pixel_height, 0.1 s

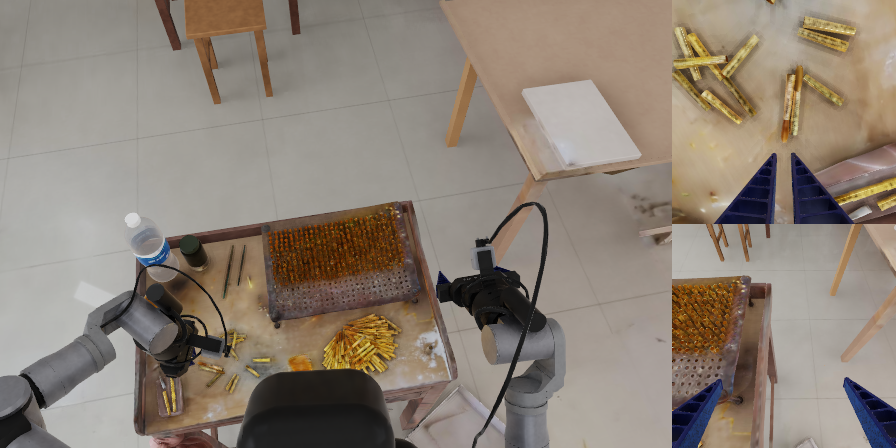R 260 1054 467, -16 60 78, 98 1 19, 103. L -349 1217 319, 13 99 -1, -15 1 -99, 14. Camera 1248, -1 88 48, 100 2 0

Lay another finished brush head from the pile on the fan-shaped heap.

R465270194500500500500 L195361019500500500499
